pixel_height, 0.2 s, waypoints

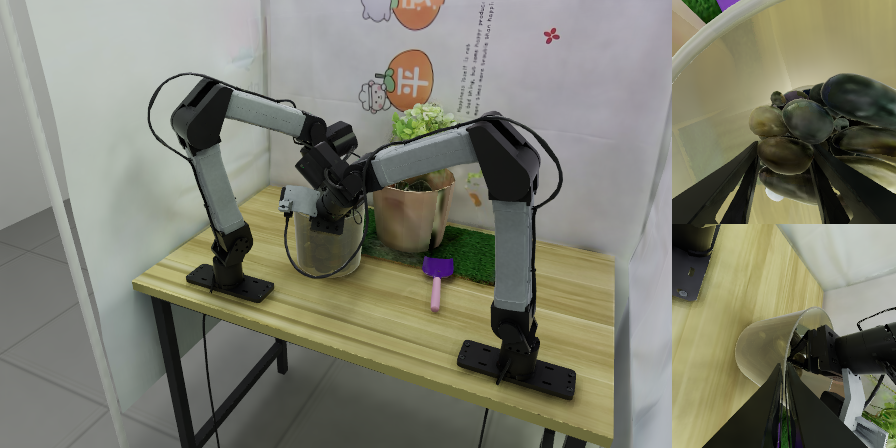R -35 522 1001, -27 65 71, 12 -71 69, 7. L 7 581 1107, 31 95 -3, -59 17 -79, 52. Camera 676, 0 47 88, 100 0 0

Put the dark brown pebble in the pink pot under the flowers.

R320219154500500500495 L338215108501500500495
